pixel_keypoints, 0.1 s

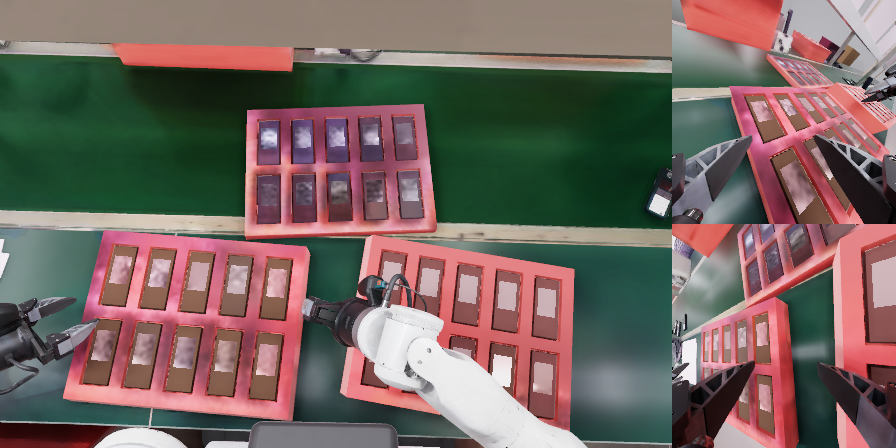R -15 162 948, -46 -5 89, 84 32 45, 80. L -465 164 964, 68 -32 66, 73 38 -56, 80. Camera 1067, 0 -34 -94

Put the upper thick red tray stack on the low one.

R489662511437630511484649510 L172686508256661502233622506
